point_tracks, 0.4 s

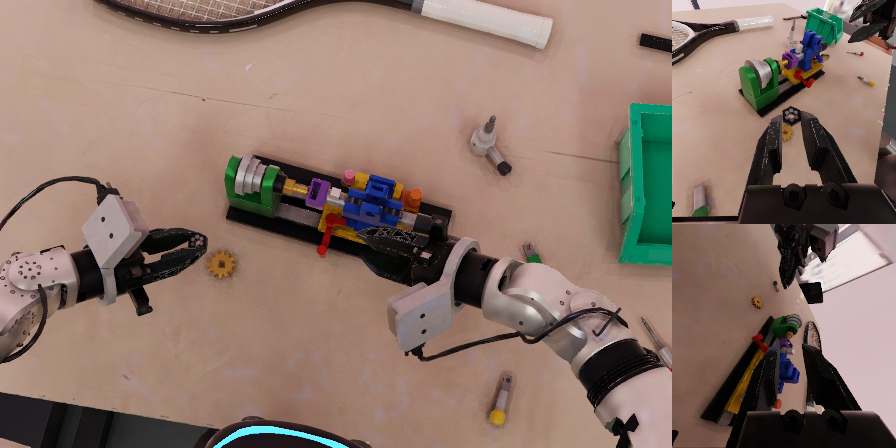R 33 23 825, -85 -25 47, -12 -76 -63, 24. L -150 20 868, 83 -25 50, 49 76 -43, 19. Camera 936, 0 -28 -96
0: (482.1, 281.7, 0.769)
1: (371.4, 263.8, 0.839)
2: (367.0, 230.3, 0.811)
10: (78.6, 276.7, 0.807)
11: (199.8, 258.2, 0.859)
12: (184.2, 229.5, 0.876)

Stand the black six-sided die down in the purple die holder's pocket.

0: (474.5, 296.9, 0.768)
1: (363.7, 273.0, 0.836)
2: (356.0, 247.7, 0.803)
10: (121.4, 260.7, 0.800)
11: (243.4, 256.5, 0.844)
12: (238.7, 240.1, 0.854)
